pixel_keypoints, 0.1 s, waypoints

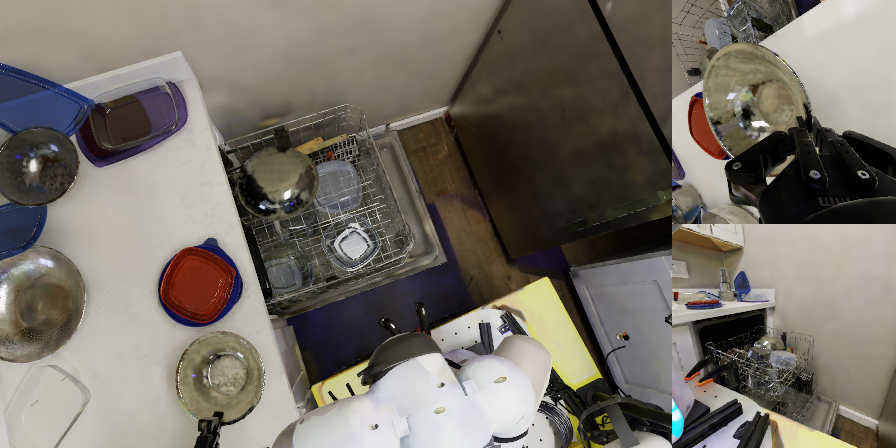R -254 421 1008, 5 -30 95, -6 95 30, 12. Camera 1160, 0 -19 -98

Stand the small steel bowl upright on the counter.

R355859513372792514373803510
